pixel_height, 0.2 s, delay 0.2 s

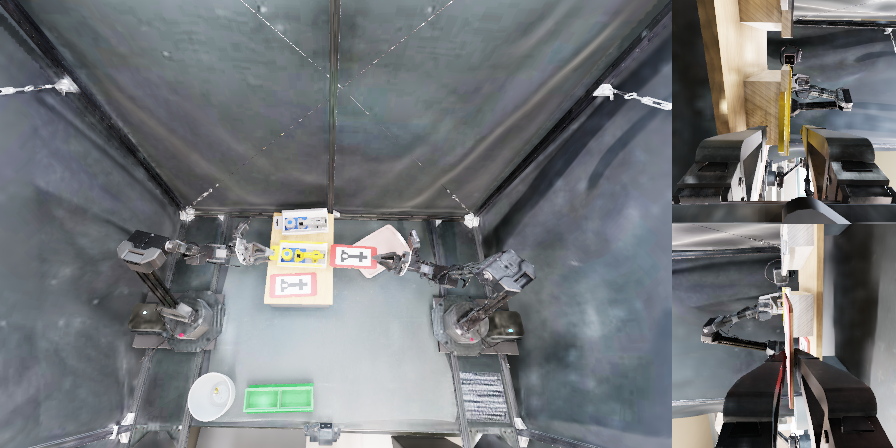R 160 986 357, -96 2 28, 1 100 -2, 3. L -194 994 369, 100 2 -2, 2 -100 2, 31. Camera 1135, 2 90 44, 100 -3 0

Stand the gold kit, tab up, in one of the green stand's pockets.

R375258149500500500497 L273253142500499500469
